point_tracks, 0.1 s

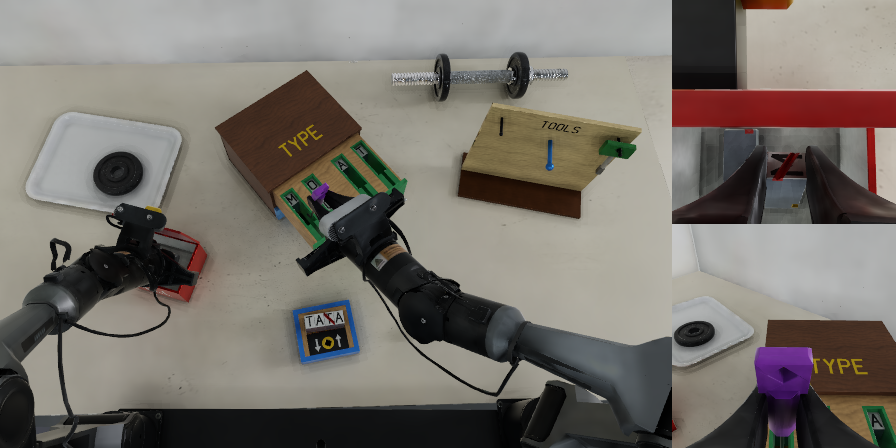R -20 -32 691, -59 -58 56, 79 -57 24, 16. L -287 59 846, 11 -5 99, 96 26 -9, 22. Camera 865, 1 -38 -92
0: (376.5, 254.0, 0.624)
1: (310.9, 208.1, 0.687)
2: (331.4, 193.7, 0.696)
10: (129.5, 268.9, 0.727)
11: (177.7, 262.2, 0.844)
12: (154.6, 255.7, 0.848)

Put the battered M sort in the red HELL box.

0: (376.3, 253.9, 0.624)
1: (315.4, 204.8, 0.689)
2: (326.9, 196.8, 0.694)
10: (130.5, 271.4, 0.730)
11: (175.5, 265.1, 0.848)
12: (158.3, 260.3, 0.851)
